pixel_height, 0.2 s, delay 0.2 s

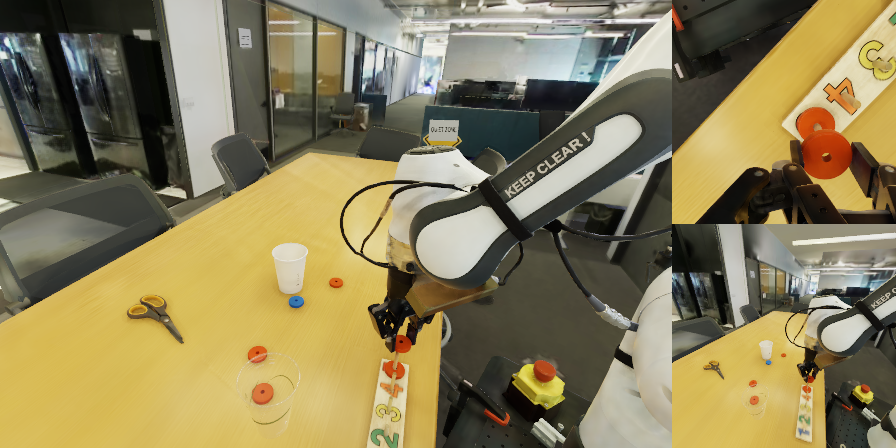R 135 443 441, 1 100 -2, -91 0 -41, 37. Camera 532, 2 44 90, 100 -4 0

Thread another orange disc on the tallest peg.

R399344082501503501463
